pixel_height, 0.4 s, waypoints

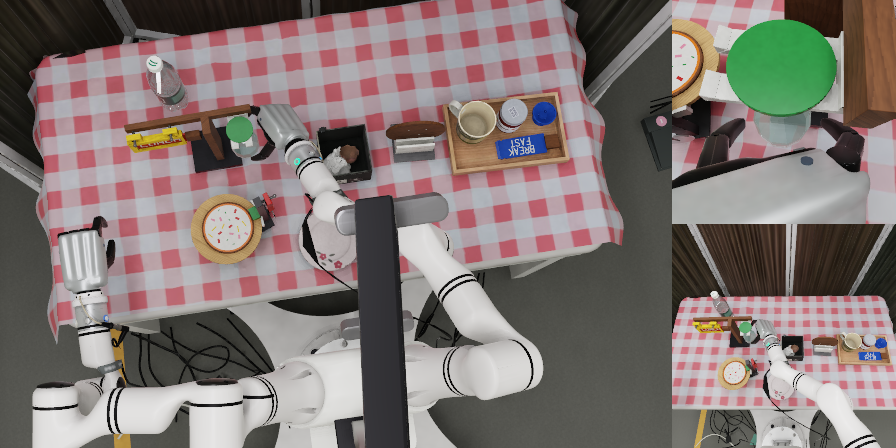R -181 1697 473, -65 74 -18, -28 -1 96, 75, tips 3 55 131, 4 146 138, -8 89 82, -26 88 79, -46 93 78. L -441 1598 254, 17 81 55, -21 -52 83, 26, tips -3 71 131, -1 120 138, 9 85 83, 27 86 78, 45 93 75. Camera 1814, 0 99 17, 100 0 0

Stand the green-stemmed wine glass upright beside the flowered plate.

R247141110500500500507t500500500i500500500m500500500l500500500 L108234216500500500504t500500500i500500500l500500500
